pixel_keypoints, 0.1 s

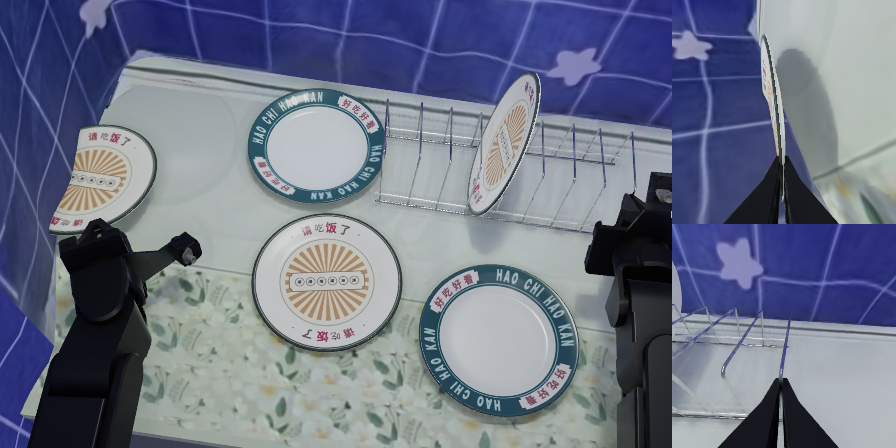R 335 -23 835, 16 -63 76, 99 10 -13, 2. L -282 5 863, -34 -60 73, 13 73 67, 3. Camera 811, 0 -47 -88

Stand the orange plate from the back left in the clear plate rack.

R807580500782472501797475502 L267620477258521475252504478
